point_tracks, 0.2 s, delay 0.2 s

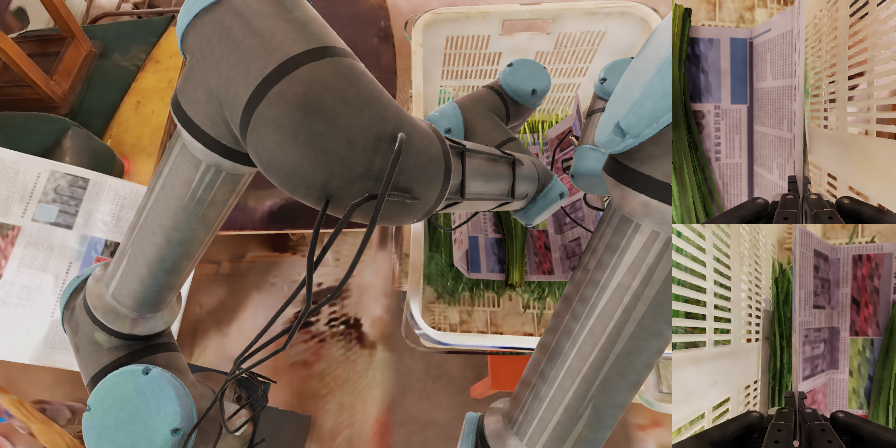R 517 -86 952, 31 39 86, -95 8 31, 3. L 251 -91 984, -10 39 91, -99 -10 -7, 2. Camera 962, -11 -40 -91
0: (603.4, 149.5, 0.848)
1: (599.0, 180.6, 0.948)
2: (586.5, 181.7, 0.955)
10: (478.7, 149.3, 0.874)
11: (451.6, 179.7, 0.983)
12: (462.1, 180.8, 0.984)

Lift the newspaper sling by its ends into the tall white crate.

0: (601.1, 151.8, 0.856)
1: (596.6, 182.3, 0.957)
2: (585.6, 183.4, 0.963)
10: (479.0, 152.1, 0.881)
11: (452.5, 182.0, 0.990)
12: (461.8, 183.0, 0.991)
